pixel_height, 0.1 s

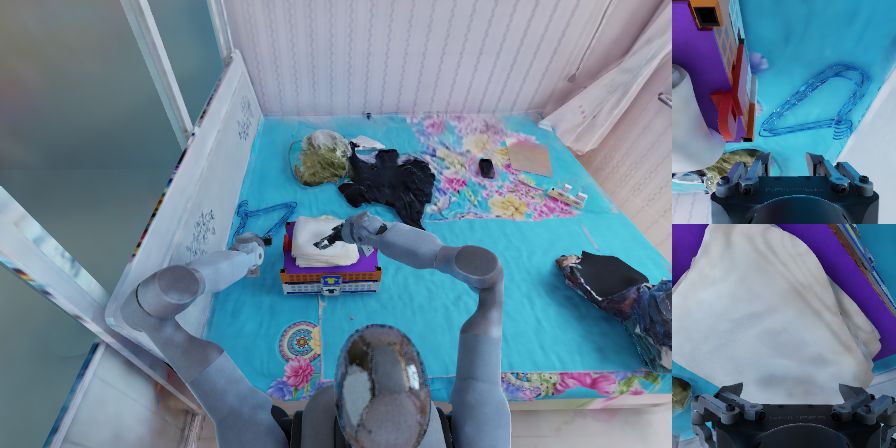R -56 984 824, -54 69 49, -67 -1 -74, 103. L -285 972 823, -3 62 79, -100 -2 -2, 38. Camera 1236, 0 74 67, 100 0 0

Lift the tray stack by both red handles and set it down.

R324235271500500500501 L267235264494500500501
